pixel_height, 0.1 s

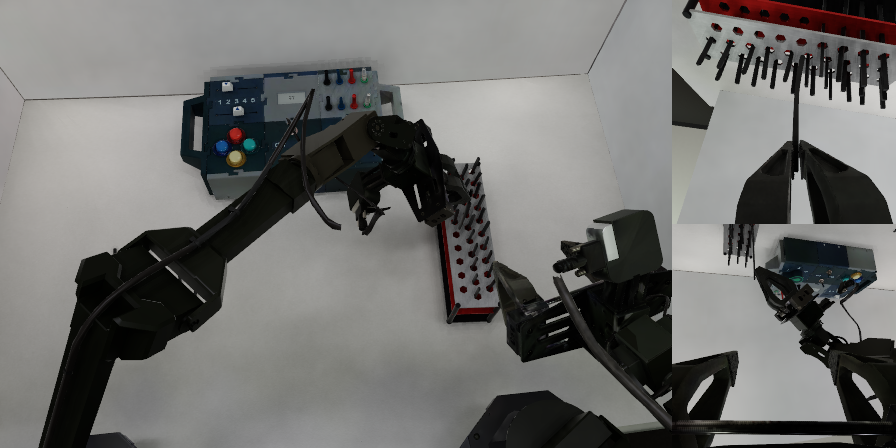R 188 545 218, -30 57 77, -95 -6 -32, 71. L 162 722 392, 68 73 -4, -10 14 99, 3. Camera 931, -2 90 43, 100 2 0

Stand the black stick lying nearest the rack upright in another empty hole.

R535263386500500500500 L460199198500500501497
